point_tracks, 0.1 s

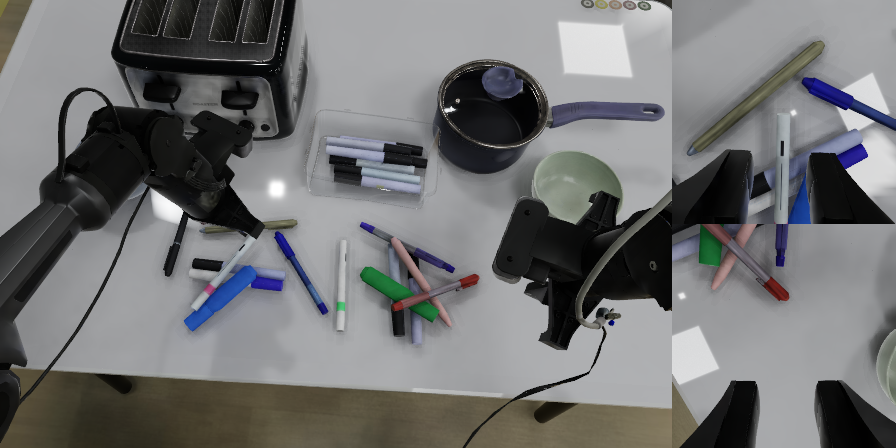R 228 54 536, -4 19 98, 41 -89 19, 26. L -140 -8 657, 20 31 93, 81 48 -34, 25. Camera 692, 0 -42 -91
0: (609.5, 260.6, 0.419)
1: (538.2, 292.9, 0.532)
2: (552.1, 254.4, 0.541)
10: (187.5, 182.2, 0.546)
11: (243.6, 225.8, 0.649)
12: (218.6, 209.6, 0.665)

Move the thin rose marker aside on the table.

0: (609.6, 260.7, 0.419)
1: (537.9, 293.2, 0.532)
2: (552.1, 253.9, 0.541)
10: (190.5, 192.7, 0.563)
11: (242.7, 239.6, 0.663)
12: (217.9, 224.1, 0.680)
